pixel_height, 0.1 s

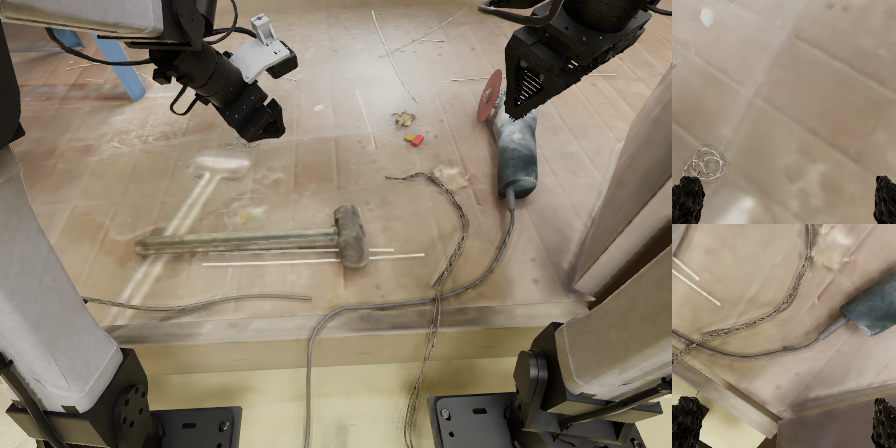R 210 239 369, -13 98 16, 78 0 63, 79. L -122 359 512, 36 82 45, 59 17 -79, 80. Camera 483, -2 78 63, 100 3 0

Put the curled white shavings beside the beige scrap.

R539093244500500500501 L248121102483475504501
